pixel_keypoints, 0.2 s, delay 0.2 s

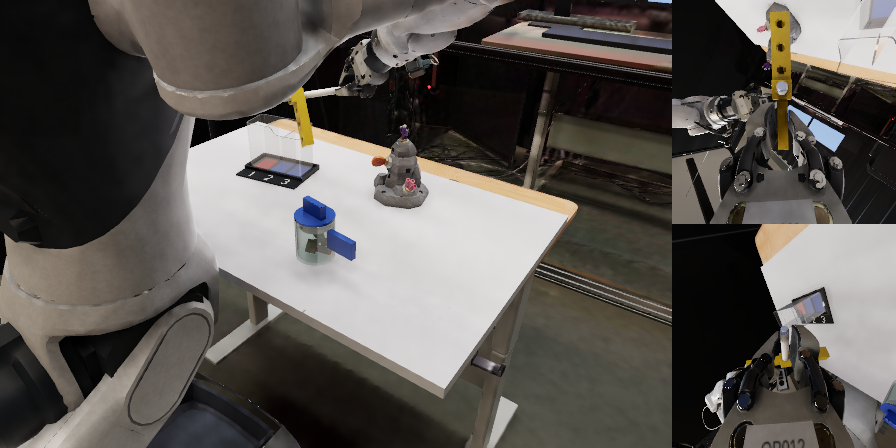R 17 -257 975, -46 23 86, 26 96 -11, 12. L -87 -266 946, 85 45 29, -33 1 94, 14. Camera 490, 0 -85 -53

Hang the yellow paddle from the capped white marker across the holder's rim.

R536250495501290495503306496 L394230500452286493454281507
